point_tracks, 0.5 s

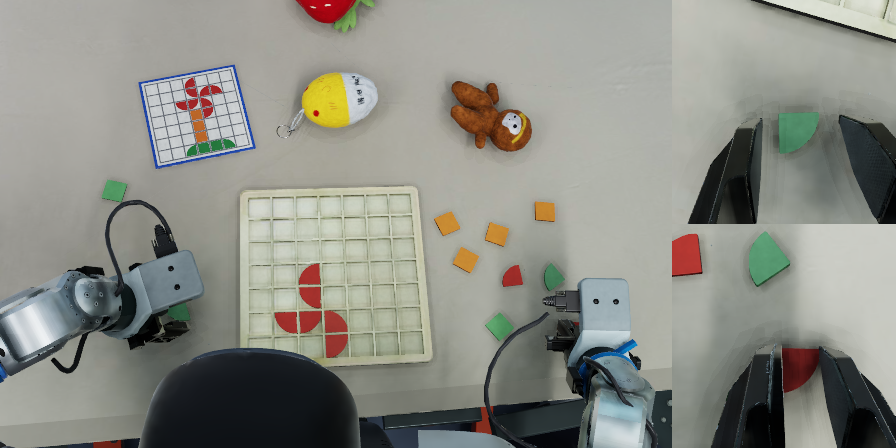R 280 120 875, 5 -28 96, 100 0 -5, 24. L -179 95 837, 37 12 92, 36 89 -27, 44. Camera 850, 7 -35 -93
0: (605.1, 375.3, 0.760)
1: (555.8, 326.5, 0.876)
2: (593.6, 326.5, 0.874)
10: (107.5, 305.8, 0.727)
11: (185.8, 334.7, 0.829)
12: (168.4, 282.4, 0.846)

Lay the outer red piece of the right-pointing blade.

0: (594.2, 366.2, 0.730)
1: (528.7, 321.9, 0.843)
2: (561.4, 312.1, 0.845)
10: (107.5, 305.7, 0.727)
11: (185.8, 334.6, 0.829)
12: (168.5, 282.3, 0.846)
